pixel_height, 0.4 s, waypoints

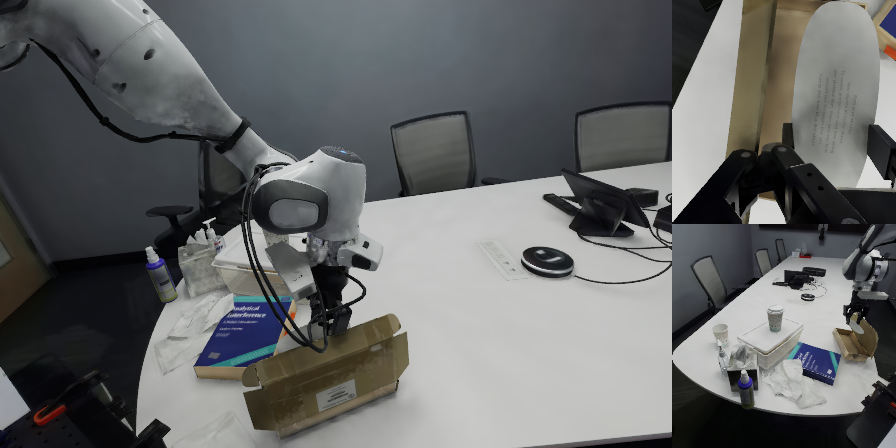R -78 476 491, -21 98 -5, -47 -5 88, 56. Camera 644, -5 46 89, 99 11 0

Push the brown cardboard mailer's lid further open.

R321331168495502500460
